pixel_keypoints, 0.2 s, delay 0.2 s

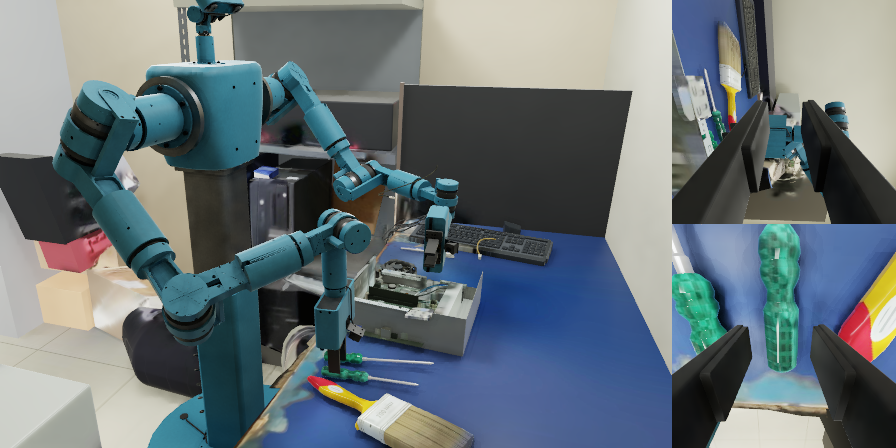R 3 280 1074, 3 94 33, -26 32 -91, 38. L 211 76 1175, -29 36 -89, -1 -93 -37, 21. Camera 671, 0 -94 -34

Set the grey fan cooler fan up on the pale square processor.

R500610492505679490499699495 L601520502595540503594561501
